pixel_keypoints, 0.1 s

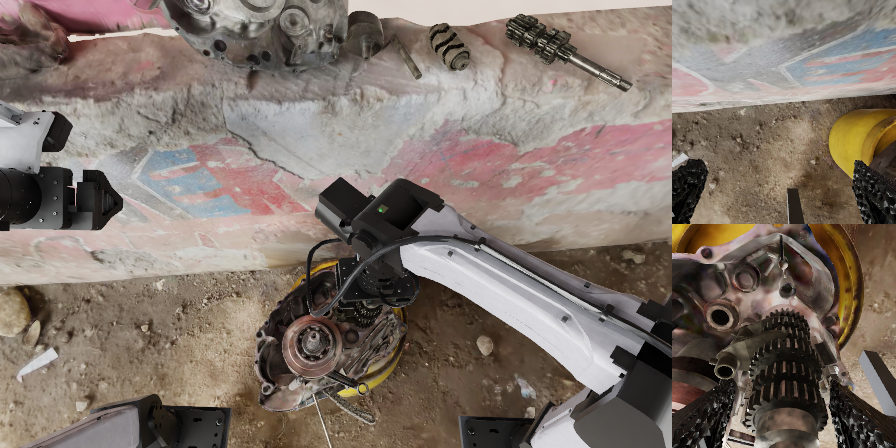R 52 123 582, -6 55 84, 99 -4 10, 63. L -330 -27 459, 4 0 100, 100 1 -4, 94. Camera 705, -2 -44 -90

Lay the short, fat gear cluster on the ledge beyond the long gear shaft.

R544564498520613502544611495 L152457500
